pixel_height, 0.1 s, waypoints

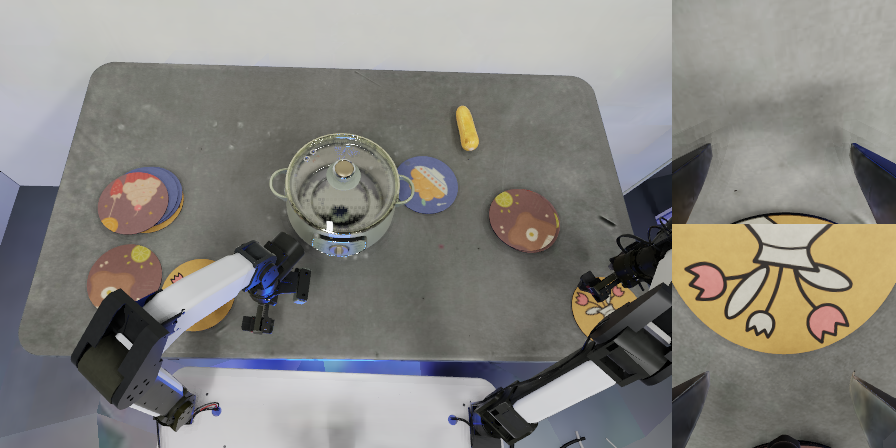R 596 893 263, -6 99 9, -87 -1 -50, 88. L -122 927 215, -9 100 -1, -10 -2 -99, 88. Camera 944, 3 92 39, 100 -3 0

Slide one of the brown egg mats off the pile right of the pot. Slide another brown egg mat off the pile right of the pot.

R598276051500500500500 L261296041501500500500
